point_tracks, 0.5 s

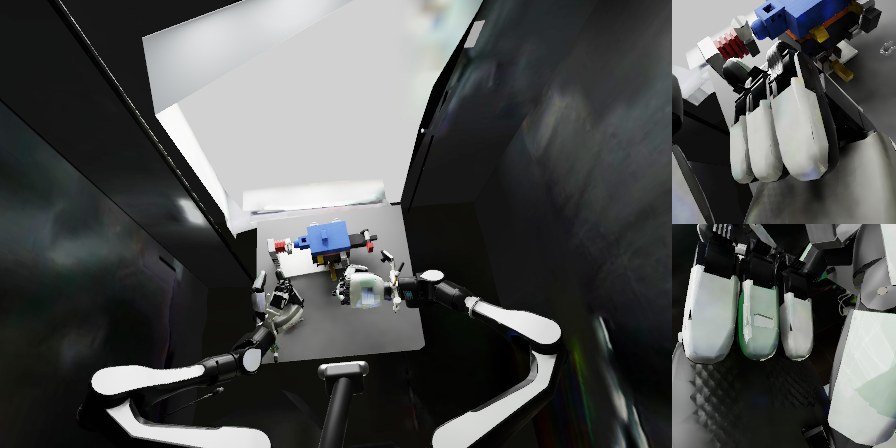R 33 173 1102, -35 50 79, 91 0 41, 16, tips 47 89 68, 52 50 74, 23 78 2, 36 76 -13, 48 75 -28. L -173 135 1045, -46 -74 50, 74 -1 67, 32, tips 30 -105 65, 35 -51 71, 9 -85 -1, 27 -83 -16, 40 -82 -29. Camera 1189, -2 -43 -90
0: (365.2, 267.8, 1.008)
1: (341.8, 285.8, 1.095)
2: (353.3, 285.0, 1.110)
3: (0.047, 0.089, 0.068)
4: (0.052, 0.050, 0.074)
5: (0.023, 0.078, 0.002)
6: (0.036, 0.076, -0.013)
7: (0.048, 0.075, -0.028)
10: (289.1, 312.9, 0.985)
11: (279.2, 273.8, 1.062)
12: (262.6, 275.7, 1.027)
13: (0.030, -0.105, 0.065)
14: (0.035, -0.051, 0.071)
15: (0.009, -0.085, -0.001)
16: (0.027, -0.083, -0.016)
17: (0.040, -0.082, -0.029)

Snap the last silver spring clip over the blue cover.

0: (354.4, 283.3, 1.008)
1: (336.2, 290.7, 1.112)
2: (342.8, 290.0, 1.119)
10: (280.4, 306.8, 1.047)
11: (269.6, 267.8, 1.113)
12: (253.0, 270.8, 1.068)
14: (0.035, -0.052, 0.071)
